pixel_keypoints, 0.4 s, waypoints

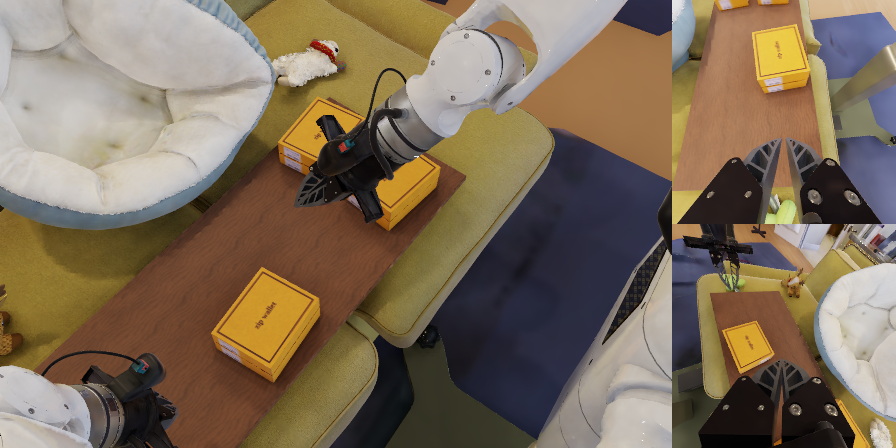R -38 -30 897, -68 47 57, -43 -88 20, 0. L -219 238 866, 27 19 94, 75 58 -33, 6. Camera 974, 0 -55 -83

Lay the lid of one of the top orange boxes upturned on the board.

R532454567468526548462508545 L303768528365742525354730522
